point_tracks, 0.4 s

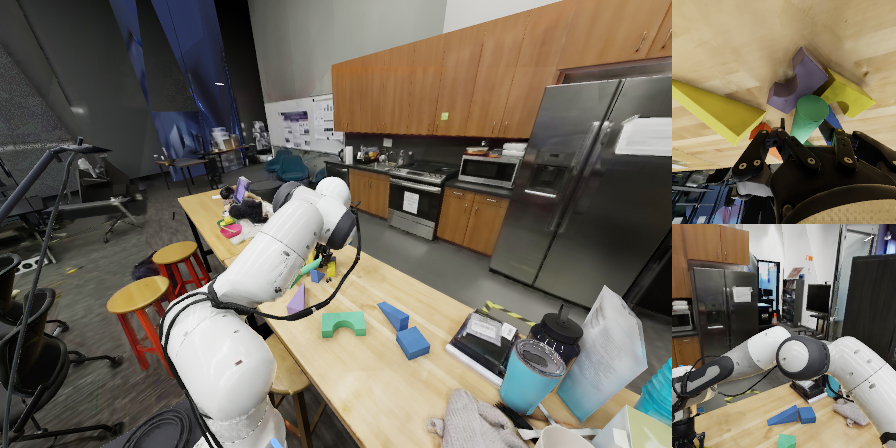R -87 192 1097, -35 90 24, 43 39 -82, 63. Camera 688, -5 -90 -44
0: (326.7, 241.5, 1.068)
1: (315.4, 258.7, 1.131)
2: (321.5, 267.6, 1.064)

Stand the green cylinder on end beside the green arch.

0: (326.8, 241.2, 1.067)
1: (315.6, 258.6, 1.130)
2: (321.7, 267.4, 1.062)
